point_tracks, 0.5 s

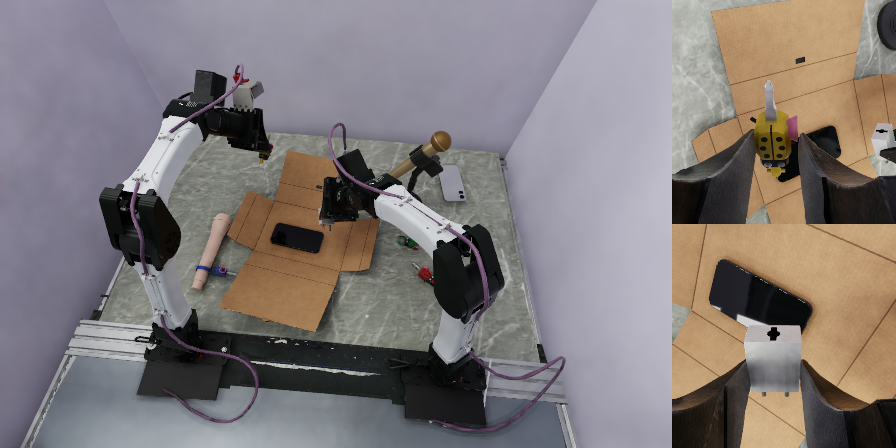R -20 -23 941, -43 4 90, 90 9 43, 36. L -187 -202 930, 55 -6 83, 82 22 -53, 30. Camera 924, 2 -53 -85
0: (349.5, 212.1, 0.833)
1: (318.3, 214.2, 0.929)
2: (337.8, 216.3, 0.953)
10: (226.6, 139.9, 0.830)
11: (270.9, 147.2, 0.916)
12: (257.0, 145.0, 0.943)

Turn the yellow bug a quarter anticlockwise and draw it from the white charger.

0: (343.0, 219.2, 0.860)
1: (331.5, 229.5, 0.974)
2: (338.8, 229.7, 0.977)
10: (216.8, 147.3, 0.874)
11: (251.6, 162.2, 0.976)
12: (246.6, 159.6, 0.985)
